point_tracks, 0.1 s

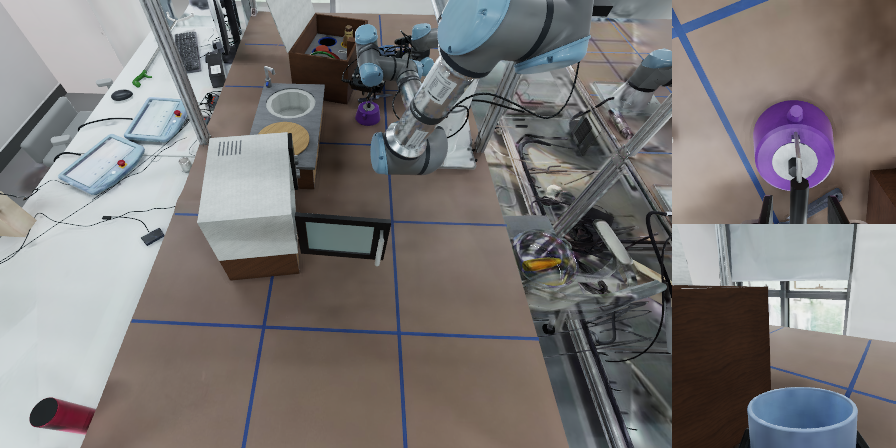R 249 -838 1707, -45 -53 72, 88 -39 26, 75. L 142 -555 1469, 13 28 95, -93 -30 21, 46. Camera 1014, 0 -58 -82
0: (400.6, 58.8, 1.621)
1: (378.3, 56.8, 1.694)
2: (394.5, 51.7, 1.719)
10: (368.2, 73.6, 1.355)
11: (361.9, 91.6, 1.477)
12: (376.8, 95.0, 1.462)

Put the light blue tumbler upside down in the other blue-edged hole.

0: (398.0, 48.0, 1.598)
1: (381.3, 56.4, 1.703)
2: (390.9, 53.3, 1.716)
10: (368.7, 75.0, 1.366)
11: (362.4, 92.7, 1.487)
12: (377.2, 96.1, 1.473)
